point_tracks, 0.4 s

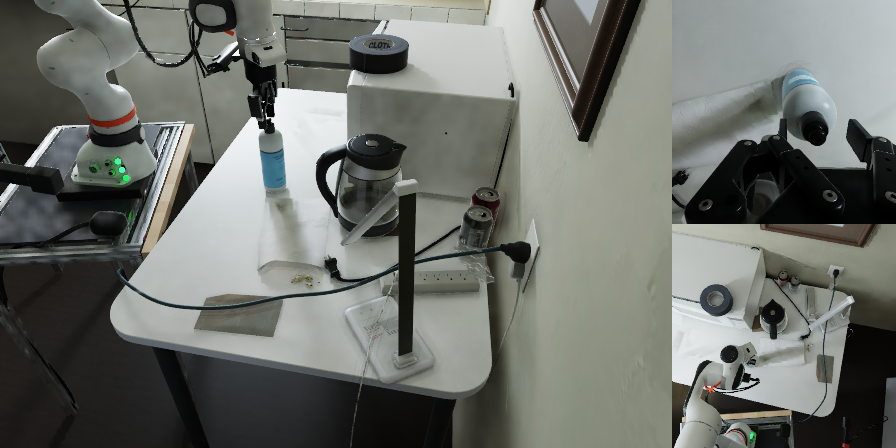R -176 -264 1224, 1 76 65, 23 -64 74, 60. Camera 795, 0 -76 -64
0: (261.4, 74.7, 1.145)
1: (261.2, 127.8, 1.194)
2: (271.8, 112.8, 1.253)

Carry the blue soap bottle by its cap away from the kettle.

0: (264.6, 80.6, 1.156)
1: (263.6, 133.1, 1.203)
2: (273.9, 118.2, 1.263)
